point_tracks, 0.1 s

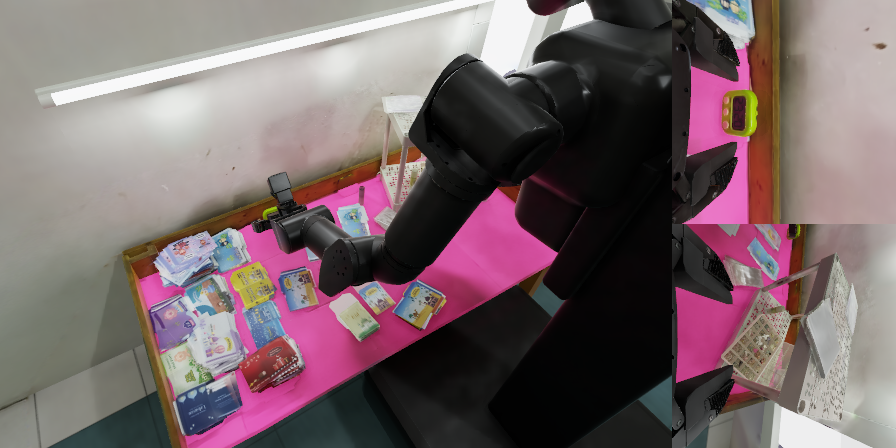R 431 -143 1106, -53 -6 85, 77 -45 45, 82. L -182 -22 1225, -36 -9 93, 89 -34 31, 82. Camera 919, 0 -68 -73
0: (540.6, 168.2, 1.005)
1: (486.3, 178.1, 1.083)
2: (509.2, 163.0, 1.129)
10: (284.5, 219.9, 1.114)
11: (290.4, 210.9, 1.241)
12: (258.0, 222.5, 1.209)

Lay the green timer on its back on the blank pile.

10: (284.6, 219.4, 1.116)
11: (290.6, 210.4, 1.243)
12: (258.2, 222.0, 1.211)
